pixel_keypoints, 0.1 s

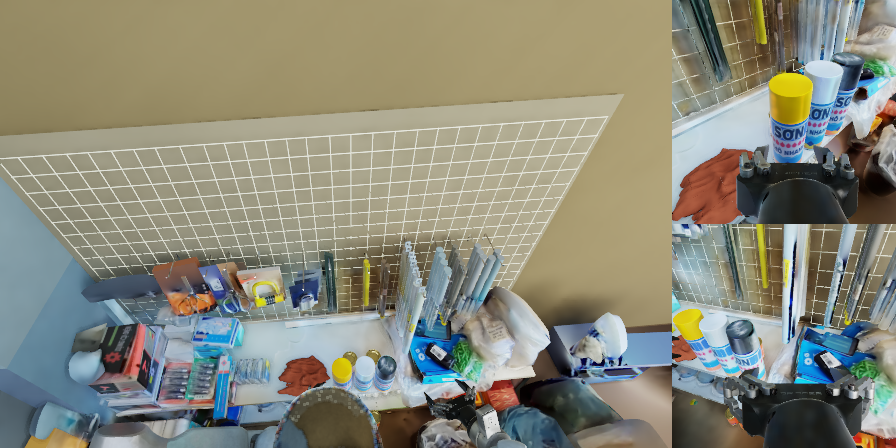R 310 486 1033, -27 -15 95, 93 -29 22, 104. L -14 543 1120, 49 -9 86, 80 45 -41, 68. Camera 1283, -3 -70 -71

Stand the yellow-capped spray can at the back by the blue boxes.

L481767521514753516487723521
